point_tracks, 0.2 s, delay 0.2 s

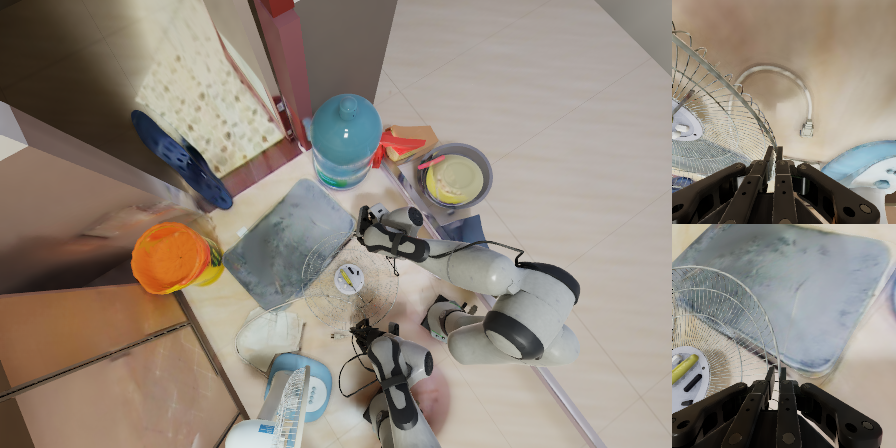R 92 44 1104, -48 18 86, 18 -94 30, 11. L 72 446 1031, -61 7 79, -1 100 -9, 8. Camera 1191, 0 -17 -99
0: (372.9, 229.3, 1.001)
1: (356.0, 237.0, 1.099)
2: (357.1, 230.5, 1.109)
10: (374.0, 339.1, 0.936)
11: (353.1, 333.8, 1.030)
12: (353.1, 327.0, 1.032)

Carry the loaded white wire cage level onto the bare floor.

0: (392.9, 237.1, 0.996)
1: (374.1, 241.5, 1.097)
2: (374.9, 237.2, 1.102)
10: (384.8, 348.1, 0.933)
11: (361.8, 339.4, 1.024)
12: (362.1, 334.5, 1.025)
